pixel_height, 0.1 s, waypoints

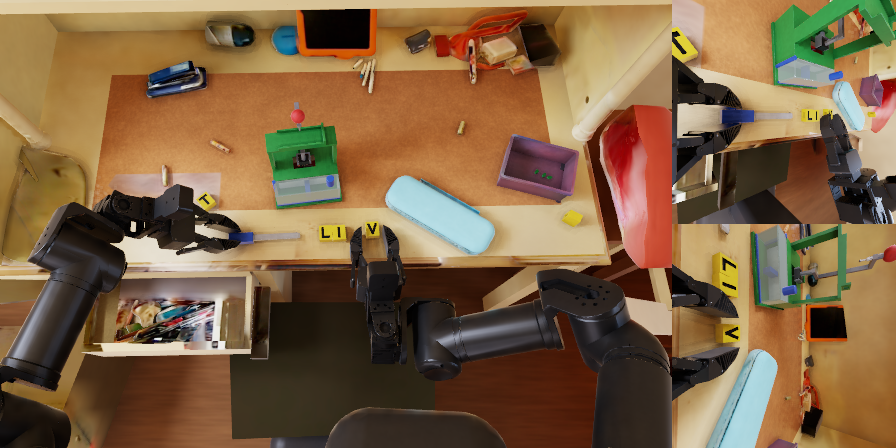R 72 957 314, -5 34 94, 100 0 5, 42. L -205 954 305, 72 70 4, 5 0 -100, 20. Camera 974, 0 94 33, 100 0 0

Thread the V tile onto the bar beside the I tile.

R372233018500499500501 L232237021500500500480
